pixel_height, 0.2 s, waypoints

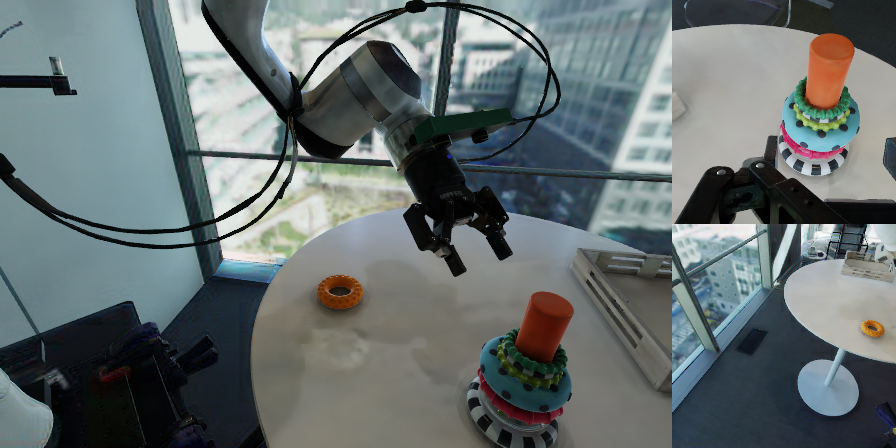R 192 252 360, 36 59 -73, -90 1 -43, 77. Camera 432, 0 47 88, 100 0 0

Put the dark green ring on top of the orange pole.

R476258183499504501499
